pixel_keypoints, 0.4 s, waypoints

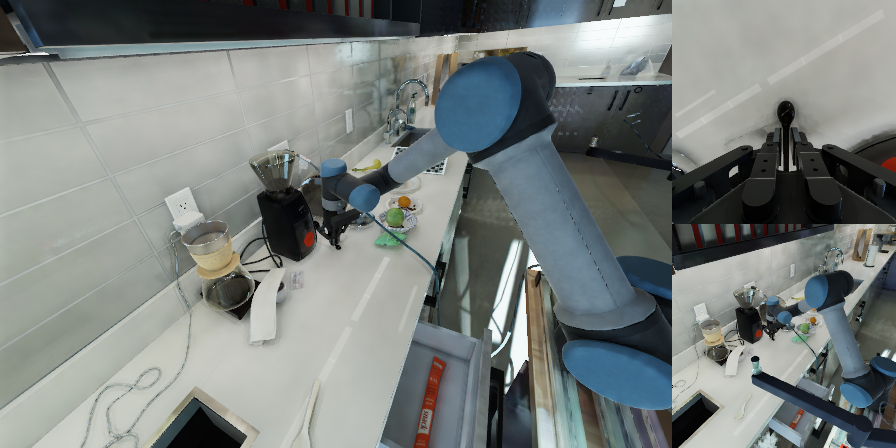R -6 57 960, 1 77 64, -84 35 -41, 9. Camera 591, -8 -84 -54

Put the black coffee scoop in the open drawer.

R512453372514498380509502382
